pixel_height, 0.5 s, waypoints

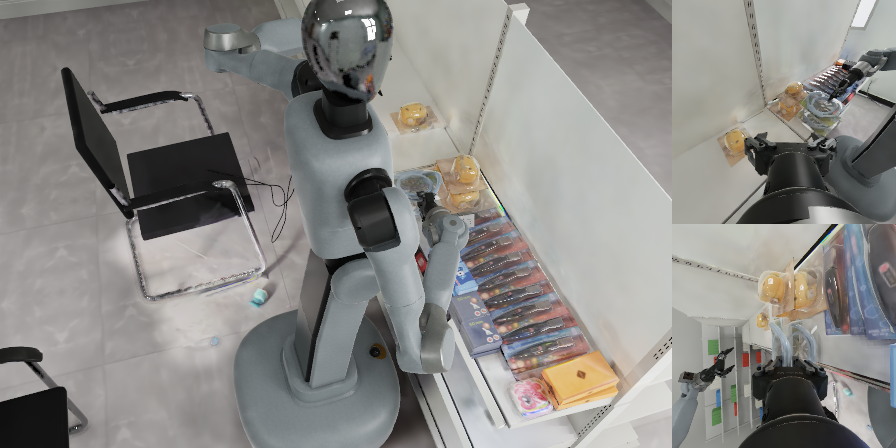R 252 1334 1253, -16 45 88, 7 89 -45, 21. L 128 1220 1550, 66 67 -34, -46 1 -89, 102. Camera 1432, 0 76 65, 100 0 0

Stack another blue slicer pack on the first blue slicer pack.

R418199069500499500493 L376105212
